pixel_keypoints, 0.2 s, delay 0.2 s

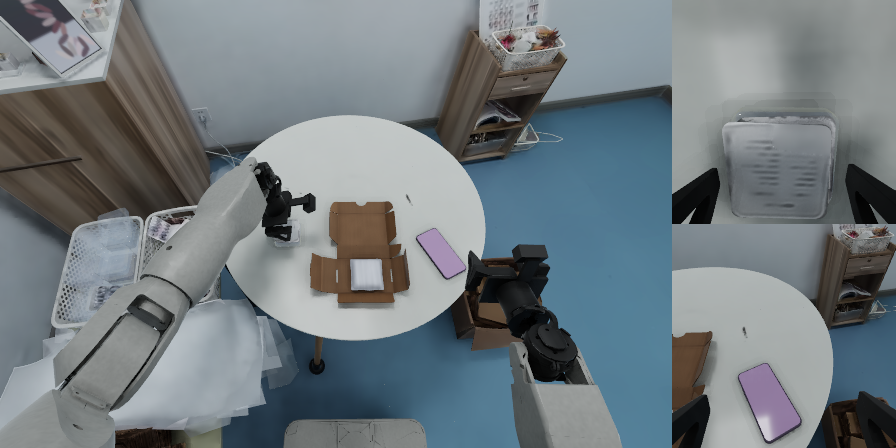R 317 65 661, 2 -61 79, 100 2 -2, 89. L -137 7 919, 20 54 82, 4 83 -56, 77. Base. Camera 834, 0 -52 -85

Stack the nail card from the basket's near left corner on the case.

R682621500 L430443435446512437449464446 B500500500
